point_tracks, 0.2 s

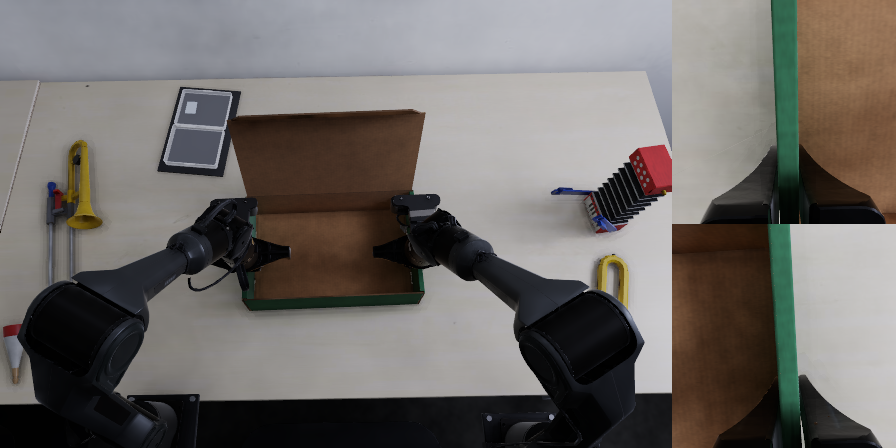R 147 57 917, 2 19 98, 100 -5 -1, 8. L -161 71 914, 0 28 96, 100 -4 1, 8. Camera 911, -1 -39 -92
0: (424.9, 245.5, 0.799)
1: (407.2, 255.1, 0.918)
2: (422.4, 254.4, 0.917)
10: (237.0, 247.4, 0.799)
11: (256.9, 262.1, 0.914)
12: (241.7, 262.7, 0.914)

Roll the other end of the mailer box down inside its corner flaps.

0: (429.1, 231.8, 0.810)
1: (413.7, 242.8, 0.928)
2: (424.3, 242.6, 0.927)
10: (245.0, 227.0, 0.813)
11: (262.0, 243.2, 0.929)
12: (251.3, 243.3, 0.929)
